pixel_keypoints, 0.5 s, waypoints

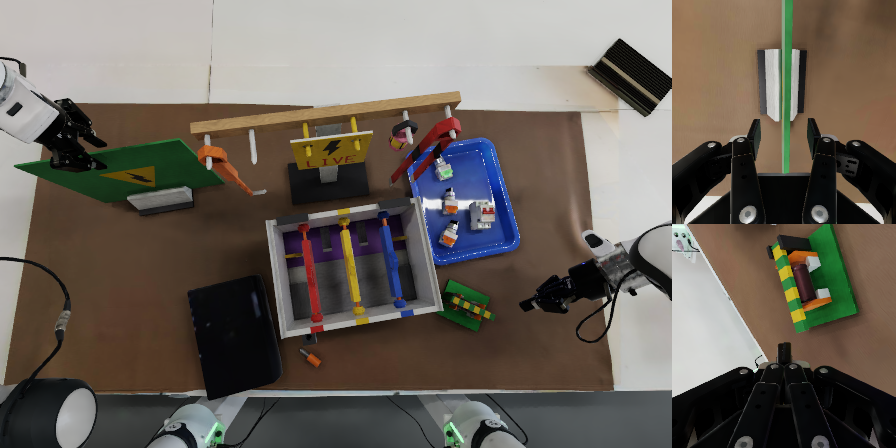R 442 190 712, -59 54 60, 51 -32 80, 0. L -489 -143 634, 4 25 97, 17 95 -25, 48. Camera 866, 2 -15 -99

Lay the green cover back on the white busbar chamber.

R744589500689626496689617504 L211349500266403510266390491
